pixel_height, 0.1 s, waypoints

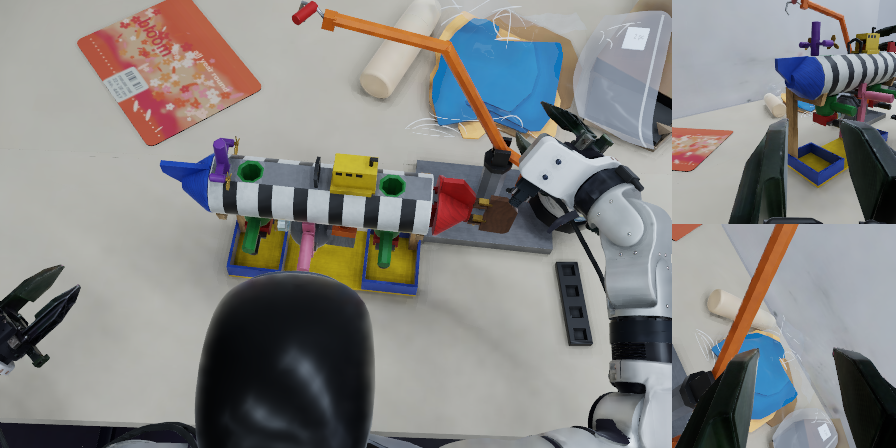R 223 644 500, -42 15 89, 53 -76 38, 39. L -294 703 333, 71 -21 67, 69 0 -72, 28. Camera 893, 0 87 50, 100 0 0

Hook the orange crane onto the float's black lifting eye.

R529110265511494482501 L062283190499499499501
